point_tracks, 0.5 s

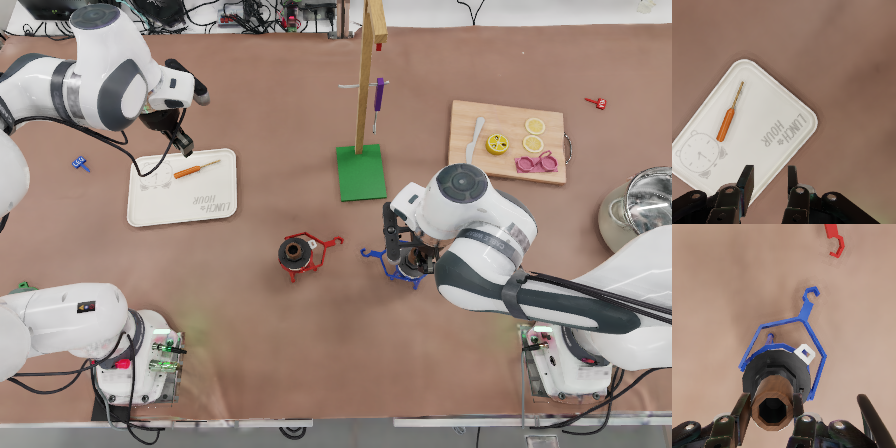R 186 64 897, 1 35 94, -6 -93 35, 36. L -348 -173 904, 1 35 94, 72 65 -25, 28. Camera 1045, -1 -36 -93
0: (429.6, 235.0, 0.785)
1: (420.3, 264.5, 0.887)
2: (416.9, 240.8, 0.907)
10: (159.6, 115.4, 0.792)
11: (188.7, 154.0, 0.898)
12: (175.7, 141.3, 0.910)

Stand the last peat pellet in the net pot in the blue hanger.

0: (429.6, 234.7, 0.785)
1: (419.2, 256.5, 0.893)
2: (417.9, 248.0, 0.901)
10: (159.6, 115.4, 0.792)
11: (188.7, 154.0, 0.898)
12: (175.6, 141.3, 0.910)
